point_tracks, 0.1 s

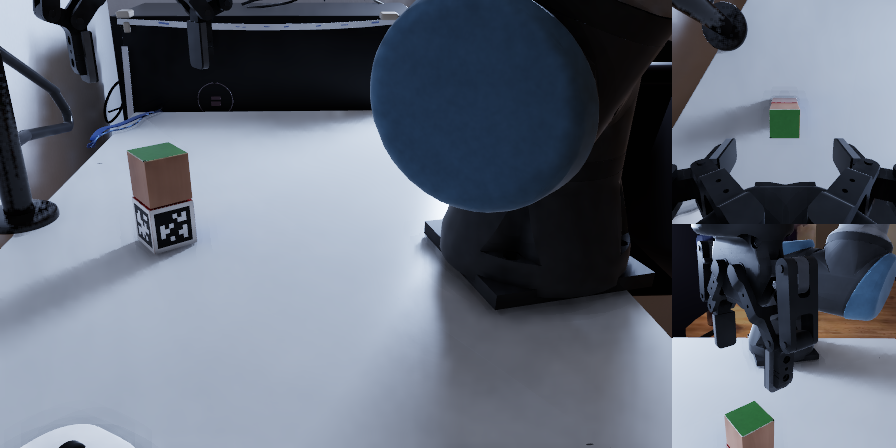R -151 -126 496, -1 91 42, 79 -25 56, 85. Camera 248, 0 -91 -42
0: (126.7, -103.7, 0.445)
1: (80.0, 73.7, 0.466)
2: (206.3, 59.2, 0.525)

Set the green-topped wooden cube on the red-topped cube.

0: (127.0, -98.9, 0.447)
1: (80.8, 78.1, 0.467)
2: (206.8, 62.8, 0.526)
